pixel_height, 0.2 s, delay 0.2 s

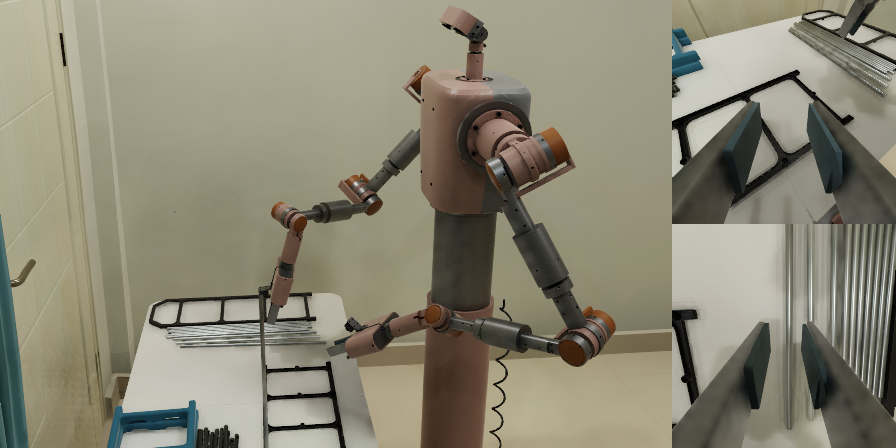R -179 970 1896, -27 96 -1, -5 0 100, 21. L 1 919 1634, -76 51 40, 46 -1 89, 30. Camera 1061, 0 34 94, 100 0 0

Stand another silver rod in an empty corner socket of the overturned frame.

R272317091500500500501 L349321166500526500501
